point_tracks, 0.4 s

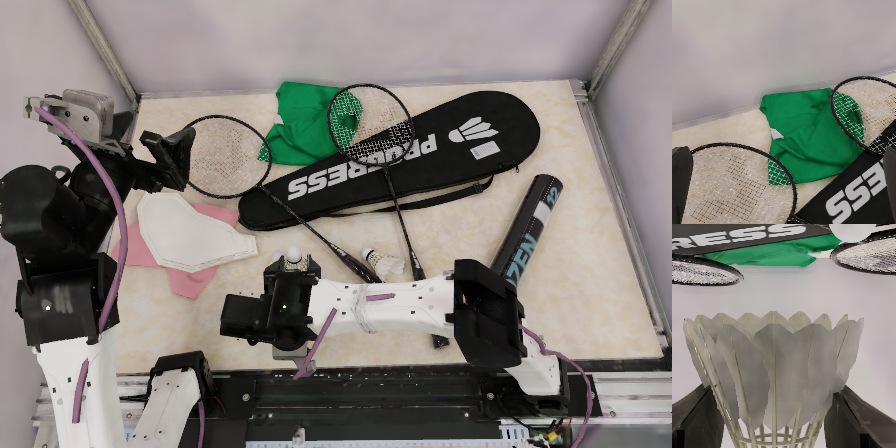R -71 72 869, -2 -24 97, -100 2 -1, 40. L -232 -126 630, 28 -88 38, 96 25 -14, 86. Camera 953, -4 -48 -88
0: (290.7, 289.9, 0.752)
1: (312.5, 264.6, 0.869)
2: (278.6, 265.3, 0.869)
10: (111.5, 206.5, 0.584)
11: (192.5, 134.4, 0.623)
12: (117.5, 116.3, 0.637)

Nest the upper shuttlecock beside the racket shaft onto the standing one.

0: (263.4, 266.3, 0.797)
1: (290.5, 245.9, 0.912)
2: (261.2, 247.5, 0.916)
10: (111.5, 206.5, 0.584)
11: (192.8, 134.4, 0.622)
12: (117.1, 116.1, 0.637)
